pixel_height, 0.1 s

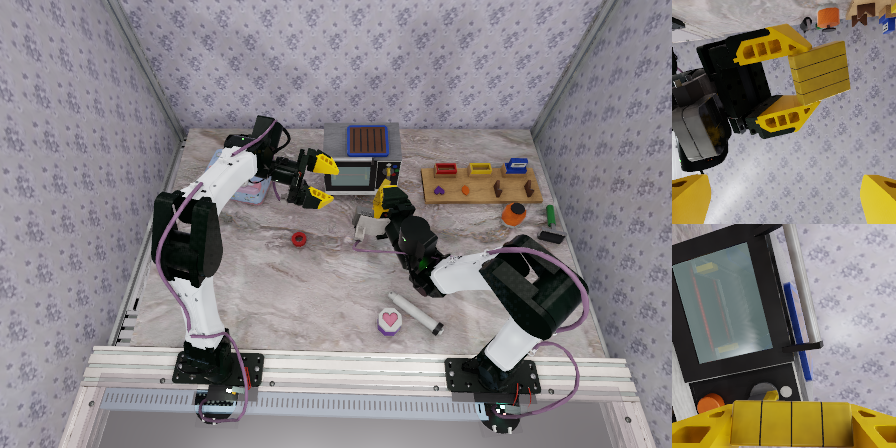R 90 736 532, -31 5 95, 23 -96 13, 46. L -28 686 532, 95 27 -14, 17 -8 98, 69. Camera 906, -2 85 53, 100 2 0

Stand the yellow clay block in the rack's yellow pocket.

R398194164485510522488 L332189208495501502501
